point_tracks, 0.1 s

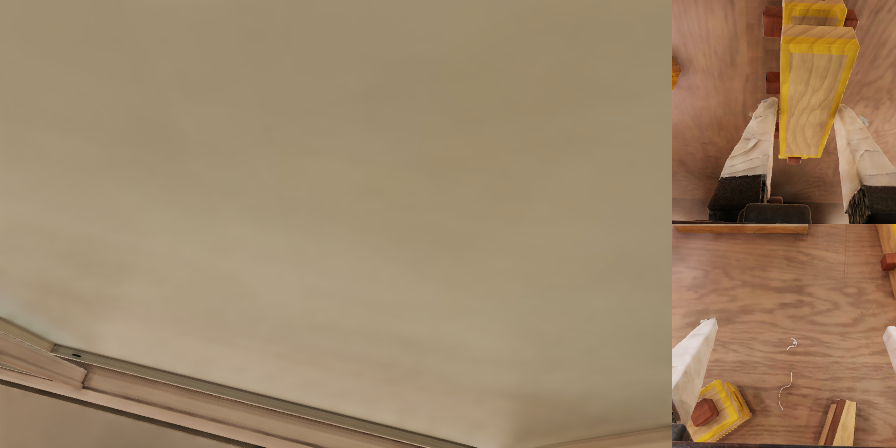R -243 21 977, 85 30 43, -12 91 -40, 100. L -60 5 980, -2 29 96, -99 -15 2, 31. Camera 952, 0 -46 -89
0: (153.0, 216.1, 0.925)
1: (220.5, 207.5, 1.001)
2: (207.3, 262.9, 0.952)
10: (303.8, 206.6, 0.865)
11: (293.6, 224.4, 0.980)
12: (318.7, 228.2, 0.979)

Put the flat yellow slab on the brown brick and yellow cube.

0: (153.1, 216.1, 0.925)
1: (220.6, 207.4, 1.001)
2: (207.4, 263.0, 0.952)
10: (303.7, 207.1, 0.867)
11: (301.2, 226.0, 0.982)
12: (311.1, 227.4, 0.981)
